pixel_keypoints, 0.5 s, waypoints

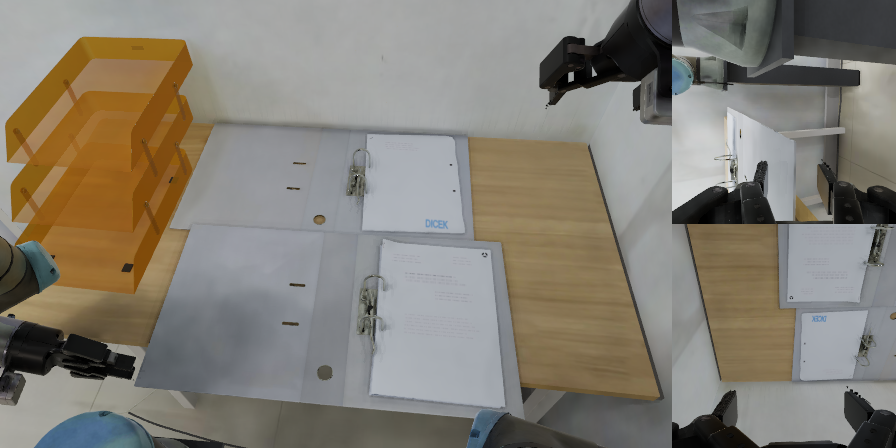R 293 -143 540, 9 17 98, -99 -6 10, 87. L -353 242 797, 94 28 20, -33 56 76, 43. Camera 774, -5 -62 -78

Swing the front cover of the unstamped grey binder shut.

L243691488317725491318705486
